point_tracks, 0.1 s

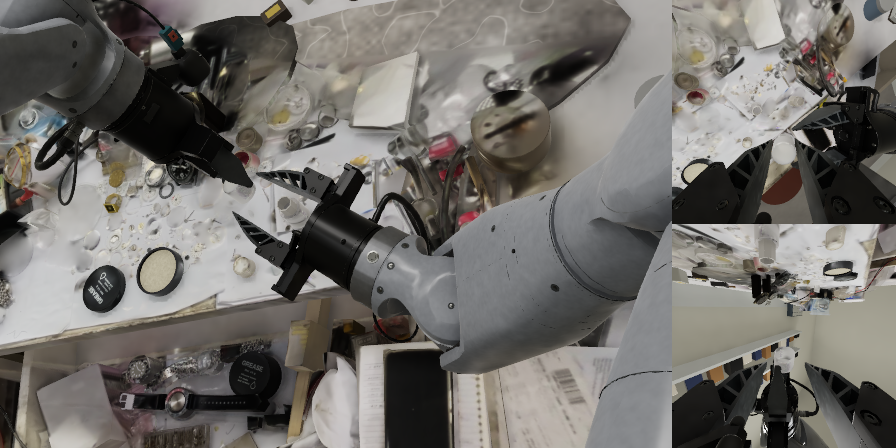R -84 -27 722, -80 -40 45, -50 86 -13, 44. L -104 -42 728, 58 45 67, 63 27 -73, 25. Camera 725, -40 -36 -84
0: (348.6, 246.1, 0.668)
1: (269.8, 170.8, 0.726)
2: (237.5, 224.6, 0.718)
10: (145.9, 119.5, 0.647)
11: (246.9, 188.8, 0.711)
12: (223.9, 178.8, 0.744)

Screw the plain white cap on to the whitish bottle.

0: (371.7, 255.9, 0.658)
1: (292.4, 178.3, 0.719)
2: (257.2, 231.3, 0.707)
10: (145.9, 119.1, 0.647)
11: (245.2, 187.6, 0.714)
12: (225.3, 179.0, 0.742)
